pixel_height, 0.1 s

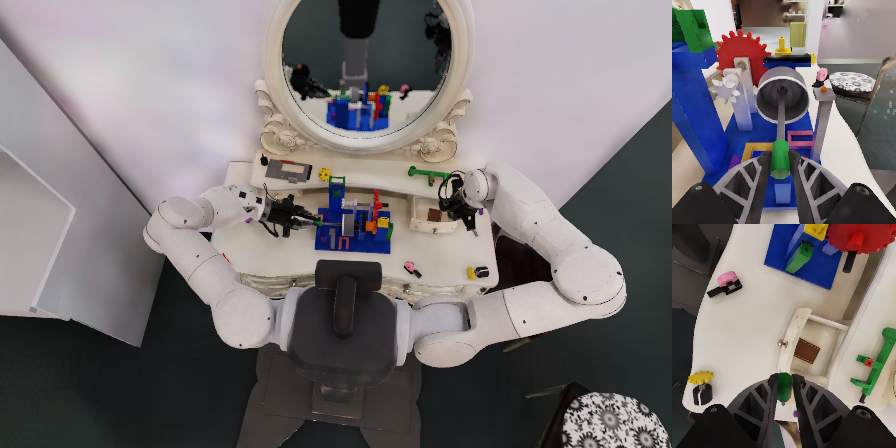R 350 1009 568, -9 98 20, -23 -21 95, 12. L -67 1145 612, 90 43 -5, -7 1 -100, 15. Camera 1242, 1 88 47, 100 -1 0

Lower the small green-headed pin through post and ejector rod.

R453214232500500500488 L315222098500500500485
